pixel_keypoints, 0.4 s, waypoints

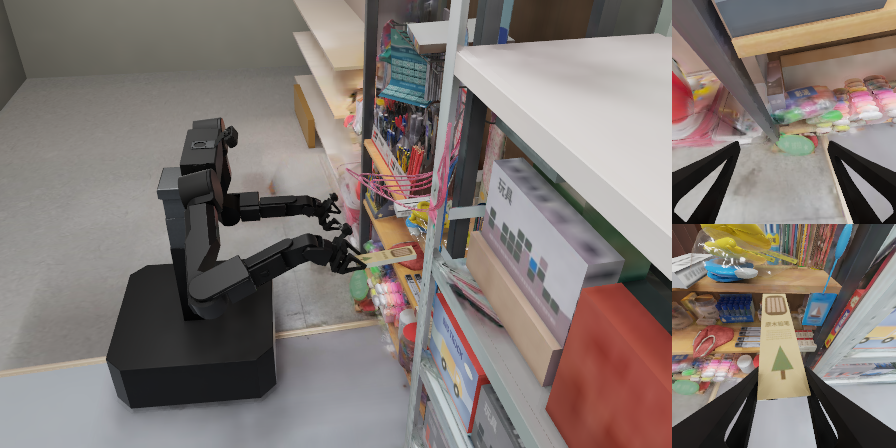R 74 111 1765, 90 26 34, 16 53 -83, 48. L 16 -19 2514, 83 35 44, 11 66 -75, 99. Base. Camera 1341, 0 -83 -56

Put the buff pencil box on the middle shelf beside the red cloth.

R484535572518546561519552582 L480478500506507500502480500 B500500500
